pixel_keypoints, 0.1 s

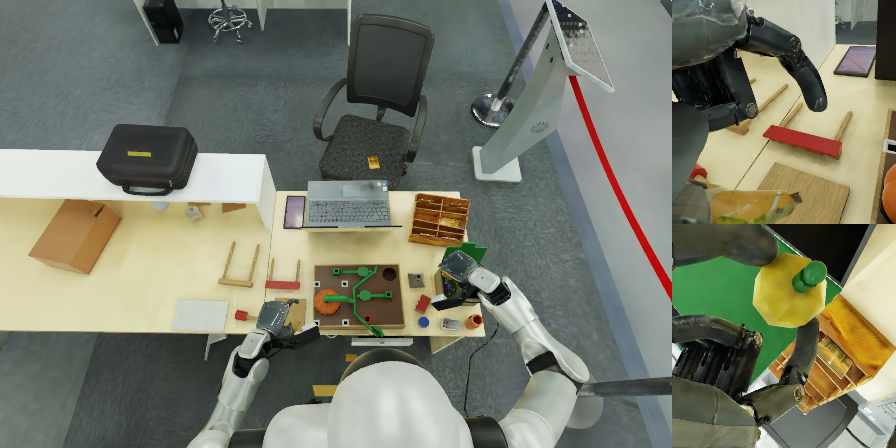R 388 172 1190, 16 21 96, -74 -61 26, 38, tips 27 107 127, 18 153 137, 2 107 74, -20 110 78, -39 109 74. L -125 285 1106, 35 26 90, 11 94 -31, 55, tips 55 -102 121, 63 -164 129, 28 -105 68, 7 -114 72, -12 -119 68. Camera 1291, -1 -46 -89

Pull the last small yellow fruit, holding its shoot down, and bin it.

R626572506622580509617574501t500500500i500500500m500500500 L442633500462655499460614501t500499500i500501500
